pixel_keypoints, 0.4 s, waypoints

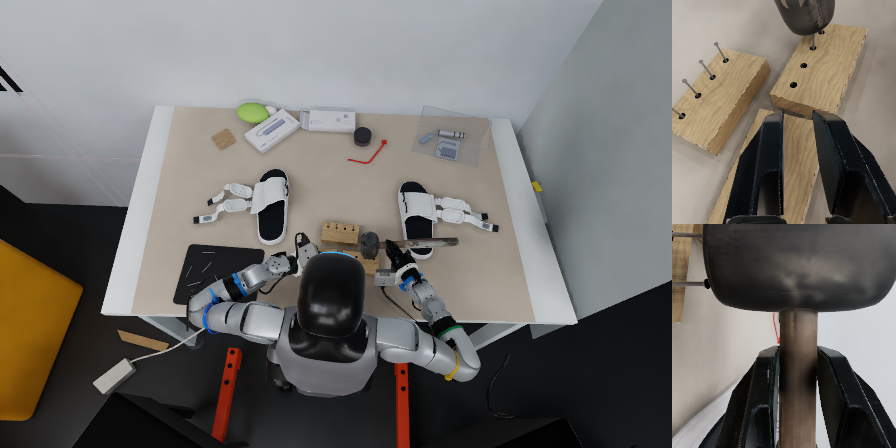R 148 60 1049, -44 -70 56, -6 -60 -80, 20. L -29 97 1041, 80 -11 58, 33 90 -29, 16. Camera 1037, 2 -48 -88

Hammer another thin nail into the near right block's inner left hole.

R575583504551539501552532517 L405549456446561468446542466
